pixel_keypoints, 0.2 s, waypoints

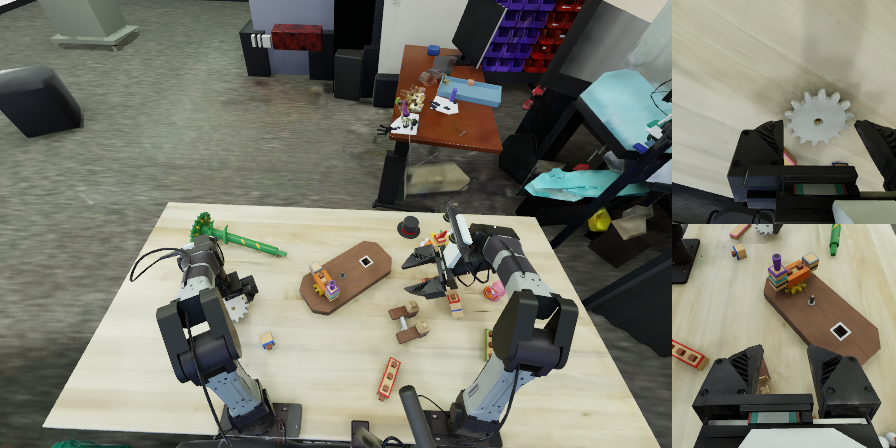R 198 150 788, -88 28 39, 3 -78 63, 58. L -319 243 854, -3 63 77, 89 -34 31, 92. Camera 865, 2 -63 -78

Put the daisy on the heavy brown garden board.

R614565500572596504568563497 L386594508416609509376634507
